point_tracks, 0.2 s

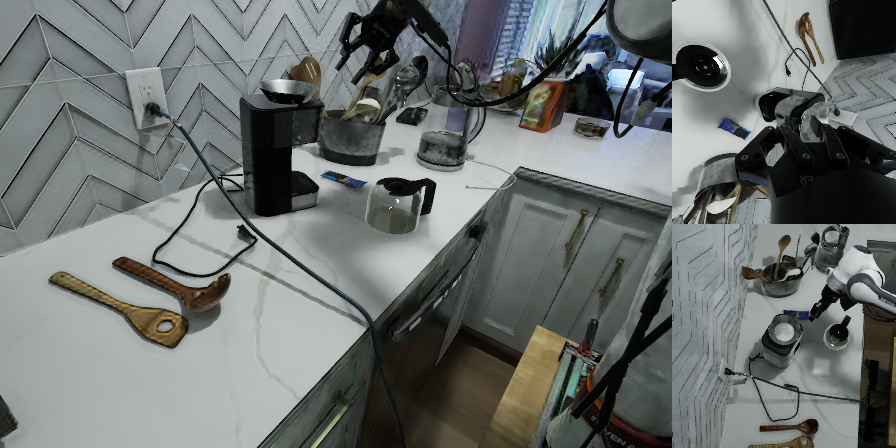R 26 -316 784, -63 73 28, -74 -45 -50, 43. Camera 468, 6 -85 -53
0: (386.4, 22.1, 0.750)
1: (359.0, 82.1, 0.799)
2: (337.1, 62.7, 0.768)

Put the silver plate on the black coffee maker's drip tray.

0: (379.9, 20.9, 0.772)
1: (351.0, 77.5, 0.818)
2: (332.3, 59.9, 0.790)
